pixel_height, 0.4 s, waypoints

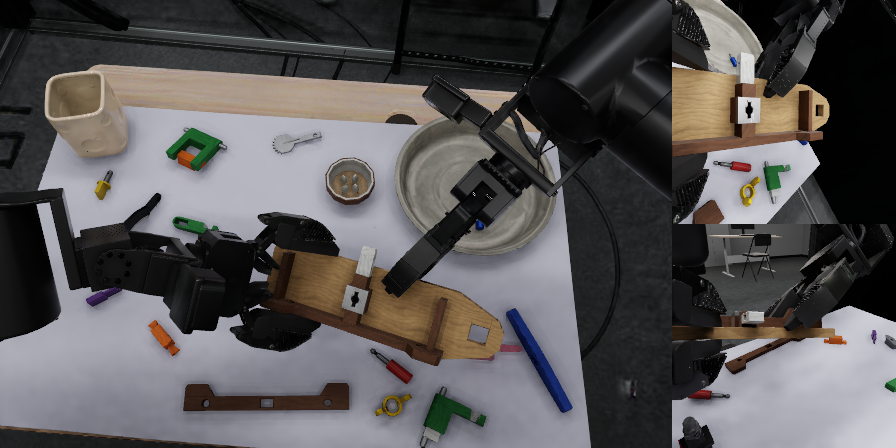R 70 584 190, -67 49 -56, 31 87 39, 12. L -5 609 191, 87 50 3, -24 47 -85, 76. Camera 759, 0 91 41, 100 0 0

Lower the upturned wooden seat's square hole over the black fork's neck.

R398282175500500500515 L332290150500500499459
